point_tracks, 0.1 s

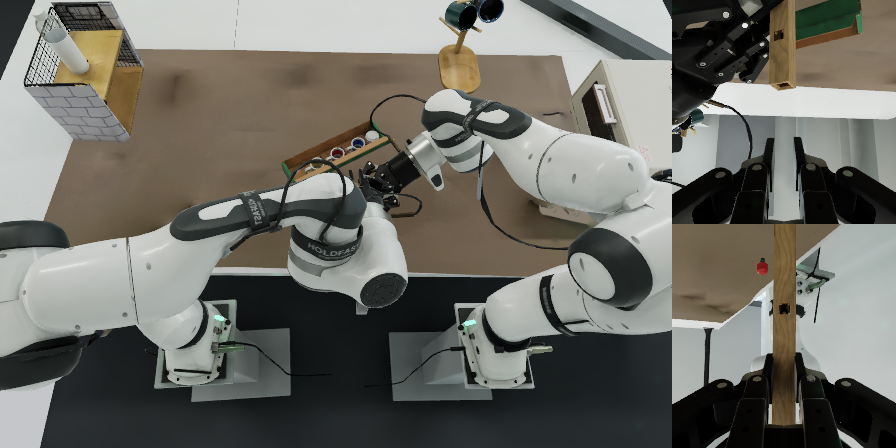R 50 -52 995, -80 56 20, 48 80 -36, 18. L 42 -101 864, -8 -58 81, -100 9 -3, 17. Camera 1079, 0 -40 -92
0: (397.7, 173.4, 0.971)
1: (352.7, 196.4, 1.002)
2: (360.6, 208.8, 0.988)
10: (363.3, 206.8, 0.766)
11: (347.0, 176.7, 0.863)
12: (364.7, 175.1, 0.864)

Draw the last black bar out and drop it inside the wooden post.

0: (397.7, 174.3, 0.971)
1: (354.9, 200.6, 1.000)
2: (359.1, 207.1, 0.993)
10: (362.6, 206.6, 0.765)
11: (346.4, 176.5, 0.862)
12: (364.0, 174.9, 0.863)
